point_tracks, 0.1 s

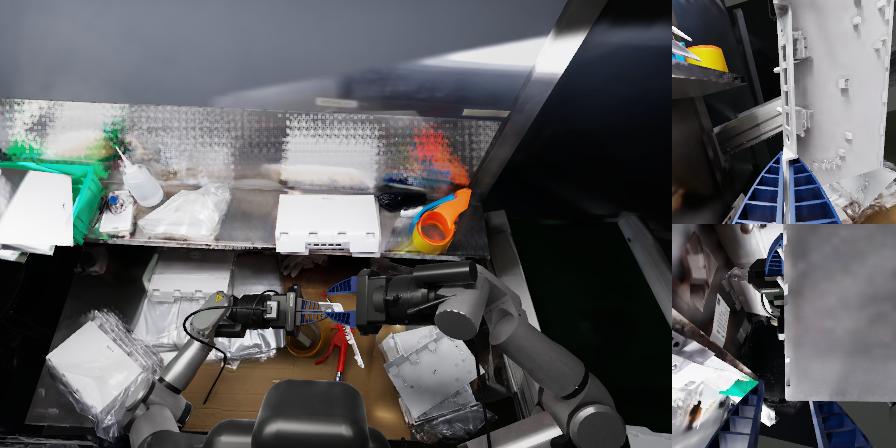R -12 161 848, -75 16 64, -5 96 -29, 36. L -21 217 1018, 97 -4 -24, -4 95 -30, 4. Camera 1269, 2 -49 -87
0: (378.1, 300.9, 0.770)
1: (330.9, 289.3, 0.856)
2: (329.5, 316.9, 0.840)
10: (281.6, 311.7, 1.047)
11: (327.3, 317.3, 1.014)
12: (327.7, 307.5, 1.021)

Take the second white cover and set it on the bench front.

0: (384.5, 300.7, 0.761)
1: (336.1, 289.2, 0.846)
2: (334.9, 317.4, 0.830)
10: (279.0, 313.5, 1.056)
11: (324.3, 318.4, 1.025)
12: (324.6, 310.2, 1.031)
